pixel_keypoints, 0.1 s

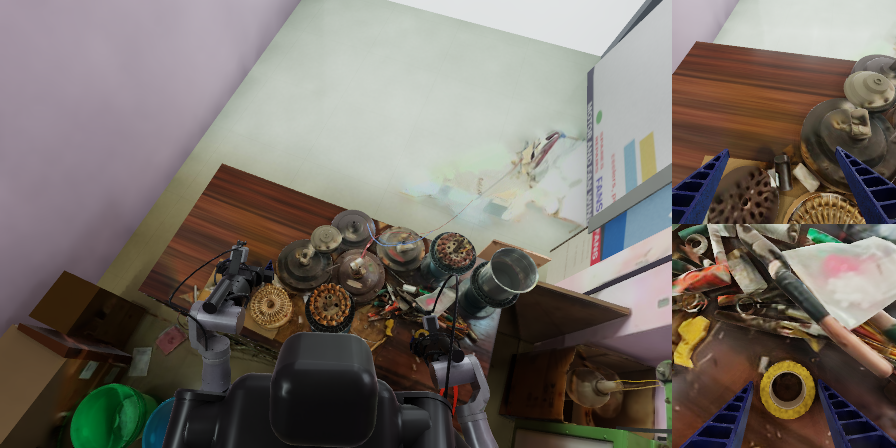R 294 380 1204, -8 -7 99, 99 -12 8, 63. L -258 110 1117, 13 -46 88, 98 18 -5, 103. Camera 1267, 2 -44 -90

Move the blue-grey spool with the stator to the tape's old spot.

R601690489574670490601665490
